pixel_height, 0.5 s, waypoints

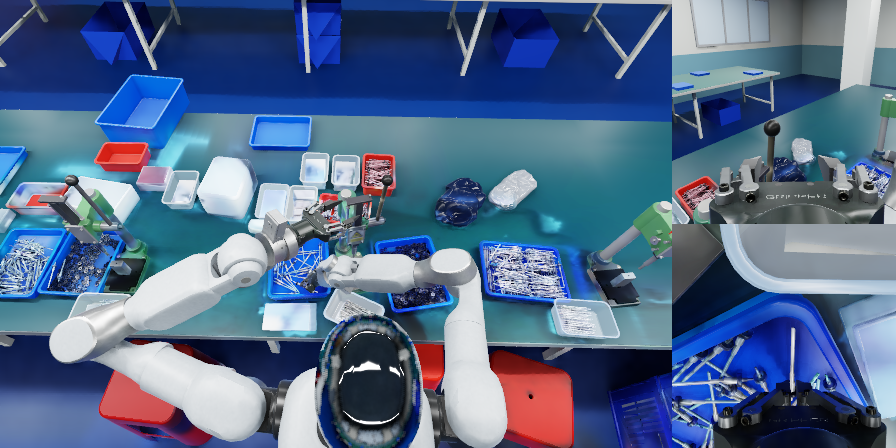R -122 1257 595, -51 83 23, -42 0 -91, 6. L 33 709 537, 73 26 63, 66 0 -75, 60. Camera 1273, 0 82 57, 100 -1 0

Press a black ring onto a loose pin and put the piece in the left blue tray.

R302284016500500500516 L348209564500500500501
